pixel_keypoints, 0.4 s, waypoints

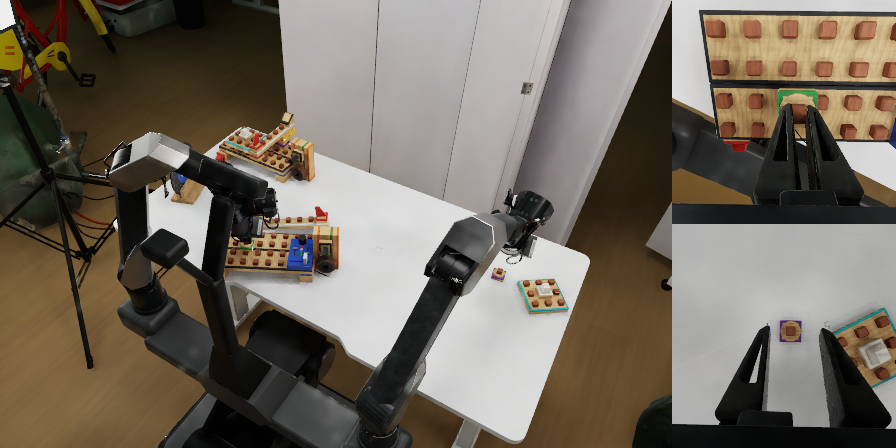R 414 50 1262, 25 14 96, 92 27 -29, 36. L -226 37 1317, 2 44 90, 100 4 -4, 12. Camera 1042, 0 -72 -69

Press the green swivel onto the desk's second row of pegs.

R671537515655539515681550513 L401493502414526502405525502
